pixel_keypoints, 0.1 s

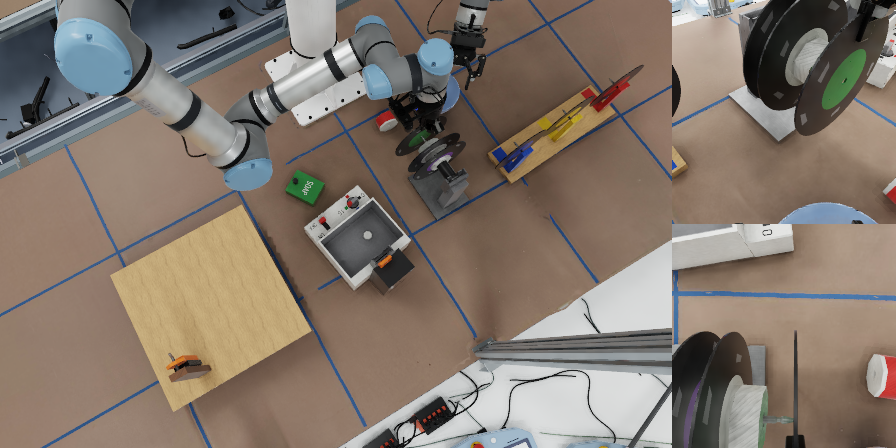R 240 -268 1344, 7 25 97, -52 -82 25, 3. L 345 -406 1444, -12 83 55, -98 -17 5, 75. Camera 1445, 0 -26 -97

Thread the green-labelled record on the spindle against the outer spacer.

R594325496591361497587354496 L626233500599291500634299500
